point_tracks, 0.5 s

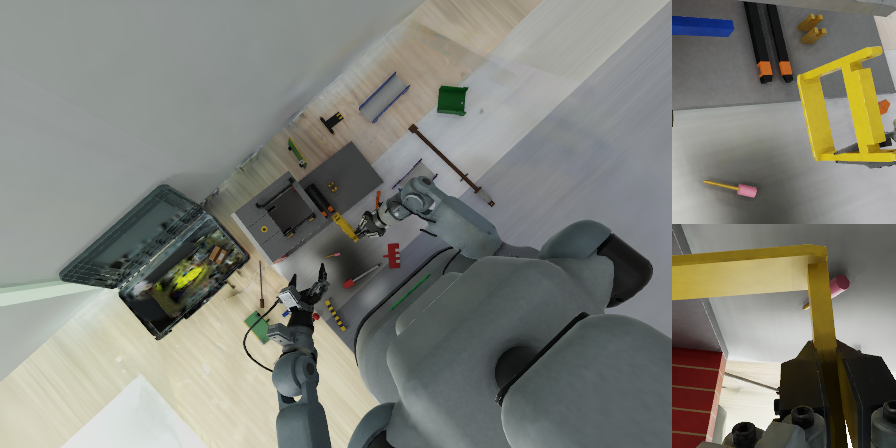R 60 43 1192, -58 44 69, 68 73 11, 8. L -78 127 1012, 6 -74 67, 79 -37 -48, 101. Camera 1283, 0 -6 -100
0: (377.5, 221.2, 1.110)
1: (351.0, 233.9, 1.190)
2: (356.5, 239.9, 1.194)
10: (303.6, 306.2, 0.931)
11: (325.3, 261.8, 0.982)
12: (293.1, 275.0, 1.041)

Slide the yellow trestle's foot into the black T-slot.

0: (374.9, 220.4, 1.124)
1: (349.5, 235.4, 1.201)
2: (353.3, 239.8, 1.202)
10: (303.6, 306.2, 0.931)
11: (325.3, 261.7, 0.982)
12: (293.1, 275.0, 1.041)
